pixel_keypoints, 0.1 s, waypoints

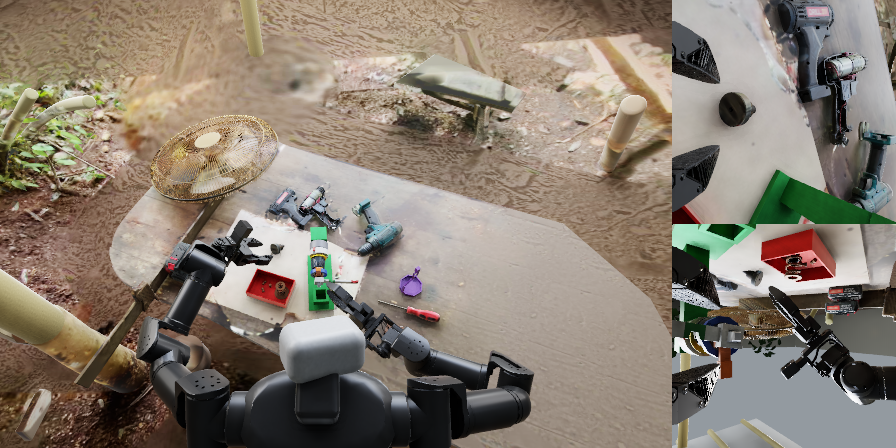R -23 206 1282, -75 -57 35, 0 -52 -85, 56. L -258 100 1492, 53 2 85, 64 65 -42, 63. Camera 1357, 2 -55 -83

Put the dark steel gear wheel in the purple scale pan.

R521632500493603503493588497 L410541506439550505427528505
